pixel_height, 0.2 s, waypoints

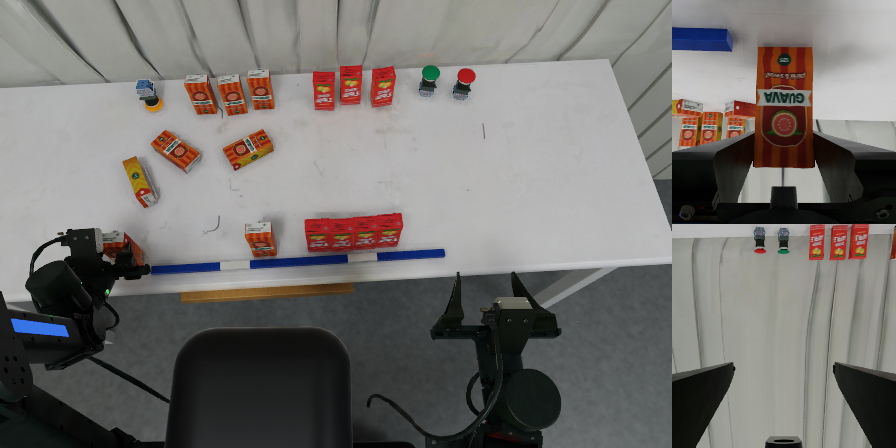R 217 666 196, -1 8 100, -100 0 -1, 79. L -422 847 314, -5 53 85, -100 2 -7, 47. Camera 927, 0 92 39, 100 0 0

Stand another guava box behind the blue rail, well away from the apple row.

R486281261499500501501 L114244088506502503483
